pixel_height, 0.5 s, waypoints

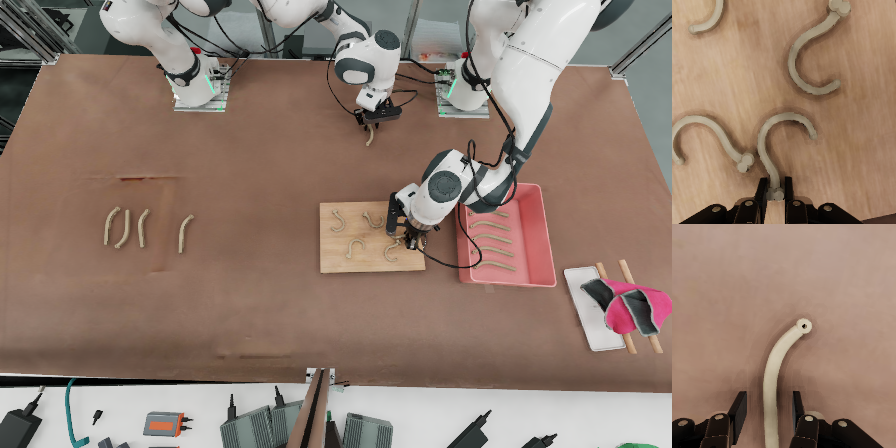R 135 911 693, 0 100 0, -98 0 -21, 41. L 236 901 262, 0 100 0, 20 0 98, 17. Camera 932, 0 95 32, 100 0 0

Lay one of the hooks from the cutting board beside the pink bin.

R358126058501523501494 L423222079500476501483
